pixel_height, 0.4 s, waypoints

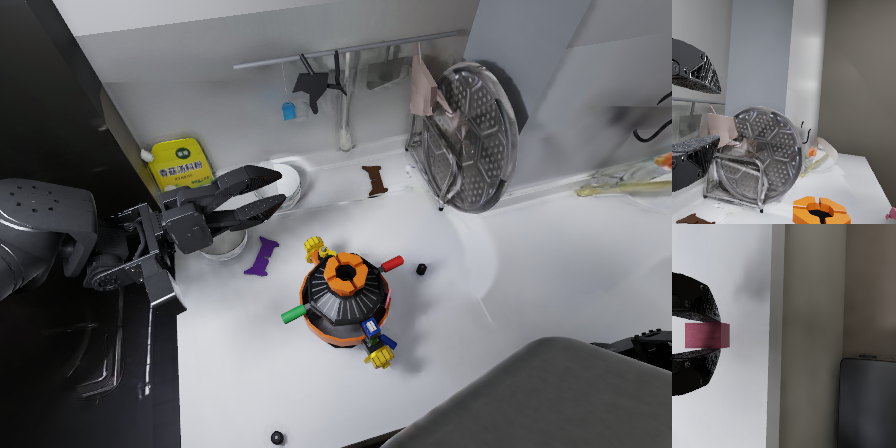R 417 696 184, -10 94 33, -95 0 -30, 25. L -89 437 365, 89 1 45, 2 100 -6, 43. Camera 766, 0 83 56, 100 0 0

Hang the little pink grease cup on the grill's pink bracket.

R538313177500500500475 L285185339507508502499
